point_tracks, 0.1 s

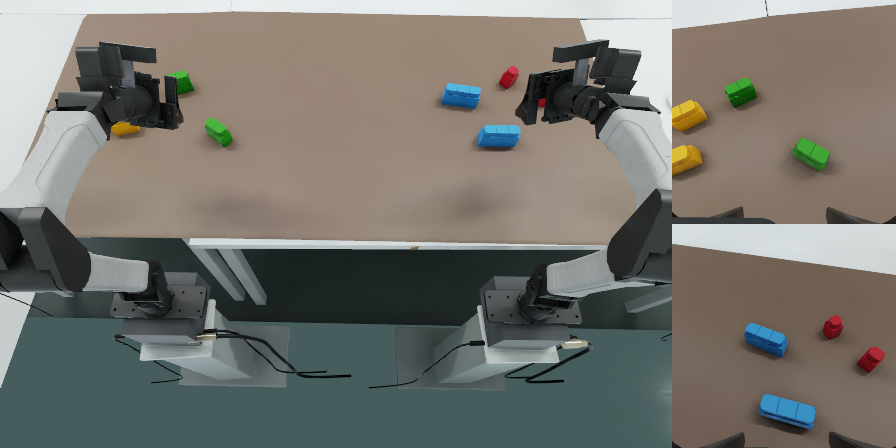R 437 -249 874, -19 -45 87, 97 -21 11, 73. L -373 -230 860, 11 -39 92, 99 15 -6, 73. Camera 860, 0 -44 -90
0: (573.9, 123.2, 0.769)
1: (515.3, 114.2, 0.869)
2: (554.5, 106.7, 0.879)
10: (131.1, 126.6, 0.750)
11: (184.2, 120.5, 0.857)
12: (142.8, 114.8, 0.863)

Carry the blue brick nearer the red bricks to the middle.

0: (566.5, 119.5, 0.824)
1: (505.5, 112.9, 0.908)
2: (537.2, 97.9, 0.927)
10: (138.9, 132.6, 0.791)
11: (193.3, 129.4, 0.894)
12: (156.3, 119.3, 0.905)
